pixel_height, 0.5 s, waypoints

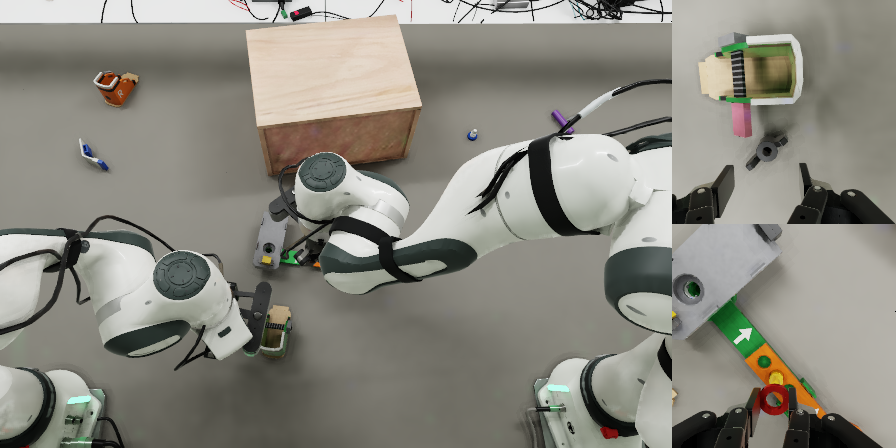R -7 962 348, 0 100 0, 75 0 66, 27. L -192 958 189, -1 100 0, -15 0 -99, 58. Camera 1028, 2 92 40, 100 -2 0

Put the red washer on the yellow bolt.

R323253062500500500473 L229329070500500500501
